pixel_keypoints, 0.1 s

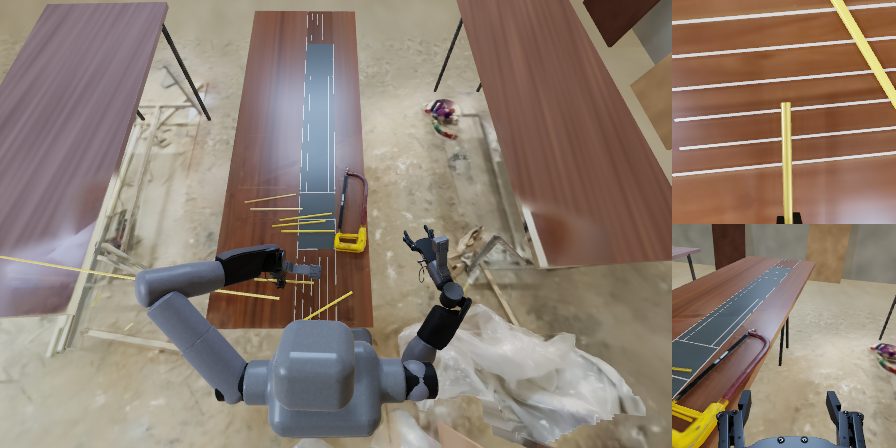R 290 27 1098, -27 -76 60, 96 -24 13, 70. L -203 222 1188, -2 41 91, -5 91 -41, 7. Camera 1226, 1 -41 -91

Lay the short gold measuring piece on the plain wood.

L434568503440583505441577500
